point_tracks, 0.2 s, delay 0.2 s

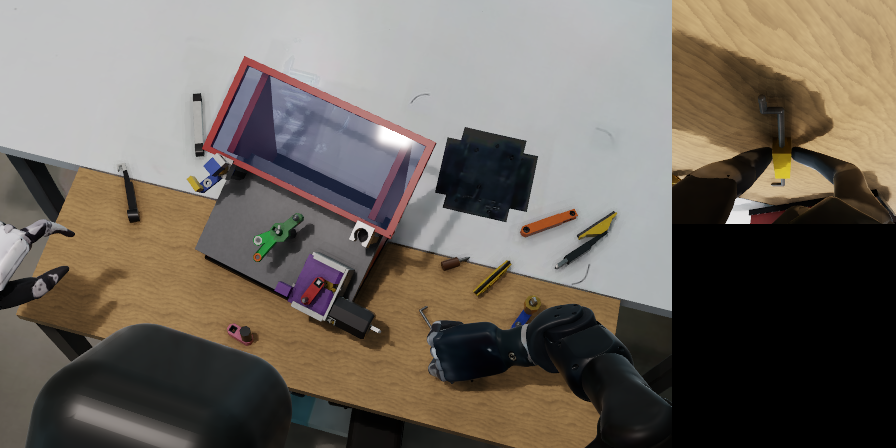R 158 185 1355, -25 -6 97, -87 44 -20, 11, tips 1 93 167, 1 130 179, -12 97 120, -32 101 120, -51 103 119. L -344 37 1190, 65 -3 76, 18 -97 -19, 39, tips -13 106 157, -14 165 162, 5 116 106, 20 117 104, 41 119 105. Camera 1315, 0 -41 -91
0: (478.3, 368.9, 1.239)
1: (454.2, 346.6, 1.358)
2: (435.8, 356.8, 1.352)
3: (0.001, 0.093, 0.167)
4: (0.001, 0.130, 0.179)
5: (-0.012, 0.097, 0.120)
6: (-0.032, 0.101, 0.120)
7: (-0.051, 0.103, 0.119)
10: (-23.5, 259.0, 1.099)
11: (68.2, 231.1, 1.185)
12: (62.6, 275.6, 1.196)
13: (-0.013, 0.106, 0.157)
14: (-0.014, 0.165, 0.162)
15: (0.005, 0.116, 0.106)
16: (0.020, 0.117, 0.104)
17: (0.041, 0.119, 0.105)

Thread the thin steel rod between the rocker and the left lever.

0: (479.7, 364.7, 1.219)
1: (451.7, 344.3, 1.336)
2: (439.8, 350.9, 1.332)
10: (-23.6, 259.0, 1.100)
11: (68.1, 231.1, 1.185)
12: (62.5, 275.4, 1.196)
